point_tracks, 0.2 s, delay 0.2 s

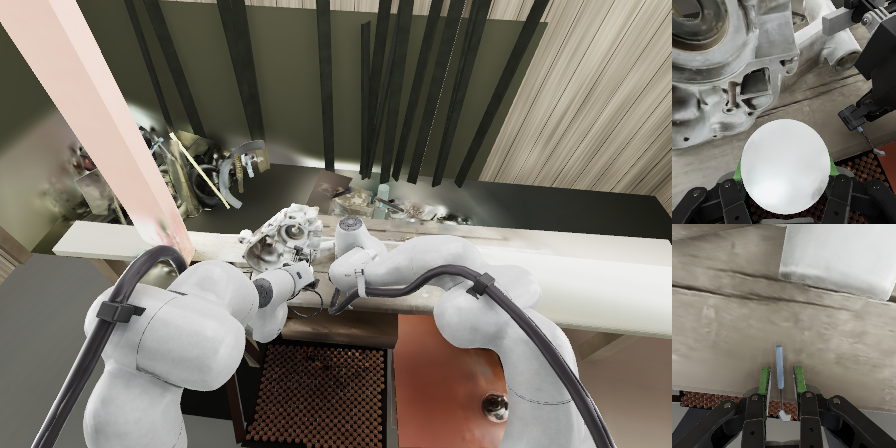R 40 229 1210, -1 68 74, 99 -9 10, 28. L -109 174 1113, 21 3 98, 94 27 -21, 69. Camera 1086, 2 -66 -75
0: (348.3, 267.9, 1.122)
1: (340.6, 287.8, 1.208)
2: (353.6, 286.3, 1.213)
10: (291.3, 280.9, 0.996)
11: (315.8, 279.9, 1.104)
12: (291.2, 272.0, 1.123)

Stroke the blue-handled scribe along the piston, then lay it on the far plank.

0: (347.0, 268.9, 1.137)
1: (339.4, 287.6, 1.226)
2: (352.0, 286.3, 1.230)
10: (291.3, 280.9, 0.996)
11: (310.1, 278.1, 1.108)
12: (296.8, 273.8, 1.118)
